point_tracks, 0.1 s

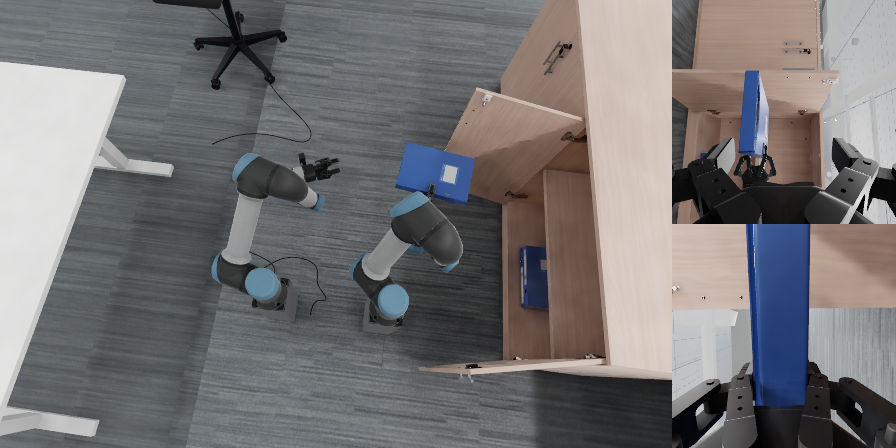R 422 -152 1786, 32 -89 31, 0 33 94, 35. L 10 -251 1729, 96 -26 9, 0 -34 -94, 85. Camera 2183, 0 -33 -94
0: (423.9, 213.8, 1.748)
1: (432.2, 187.3, 1.759)
2: (429.4, 192.4, 1.812)
10: (311.4, 172.6, 1.718)
11: (338.4, 159.8, 1.679)
12: (338.3, 171.3, 1.778)

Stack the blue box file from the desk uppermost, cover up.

0: (427.7, 229.1, 1.802)
1: (443.1, 208.8, 1.823)
2: (442.0, 210.4, 1.842)
10: (308.8, 174.6, 1.711)
11: (335.6, 161.0, 1.673)
12: (335.7, 172.4, 1.772)
